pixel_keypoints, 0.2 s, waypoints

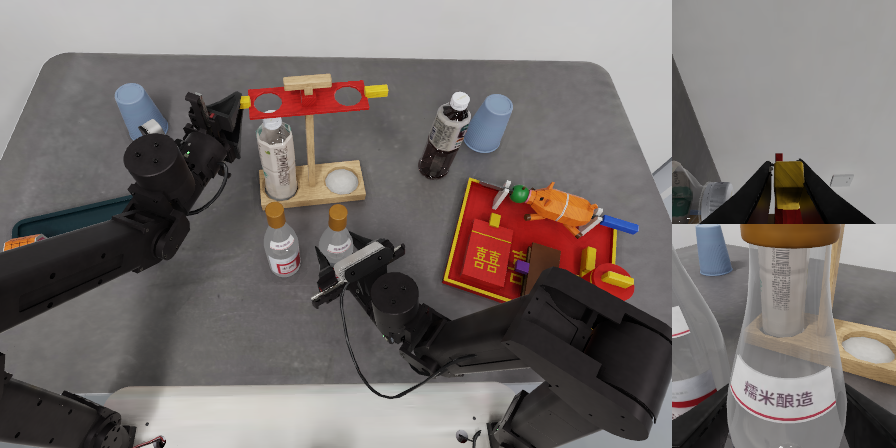R -2 34 714, -52 -61 60, 85 -46 27, 57. L -149 -183 642, 37 -82 44, 3 -46 -89, 14. Camera 747, 3 -46 -89

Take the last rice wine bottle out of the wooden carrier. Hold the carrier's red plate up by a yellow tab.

R541610506492543517510527501 L362409501401314511403328491
